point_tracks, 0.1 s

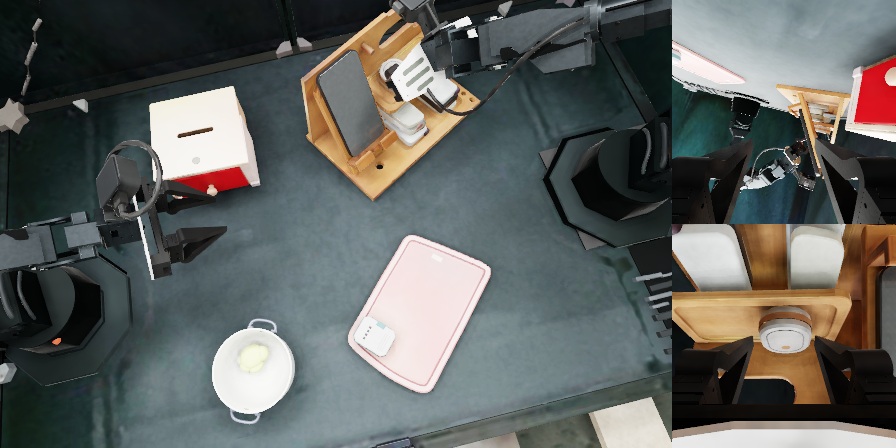R 111 -248 671, -36 -19 91, -75 64 -17, 54. L -175 -14 587, 88 -20 43, -42 -75 51, 55. Camera 665, -5 -32 -95
0: (449.2, 58.3, 0.562)
1: (420.5, 58.4, 0.677)
2: (387.4, 84.6, 0.665)
10: (119.7, 232.2, 0.535)
11: (206.0, 195.6, 0.606)
12: (220.3, 234.7, 0.568)

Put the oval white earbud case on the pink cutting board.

0: (446.4, 58.8, 0.567)
1: (418.5, 58.4, 0.683)
2: (385.0, 84.5, 0.670)
10: (119.7, 232.2, 0.535)
11: (206.1, 195.6, 0.606)
12: (220.3, 234.8, 0.568)
